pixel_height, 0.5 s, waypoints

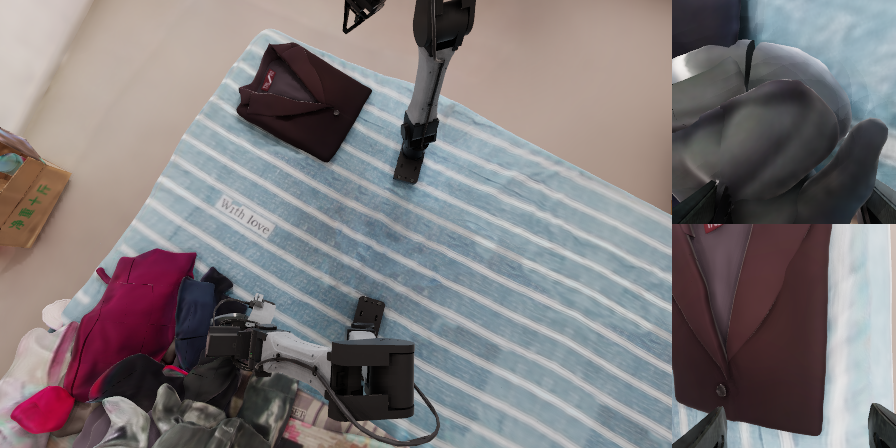R 45 706 700, -49 86 -18, 46 42 78, 69. L -231 838 -121, -41 90 -12, 88 36 -32, 61. Camera 1073, 0 98 21, 100 0 0

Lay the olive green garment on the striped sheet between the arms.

R353023367500500500501 L248340264499499497459
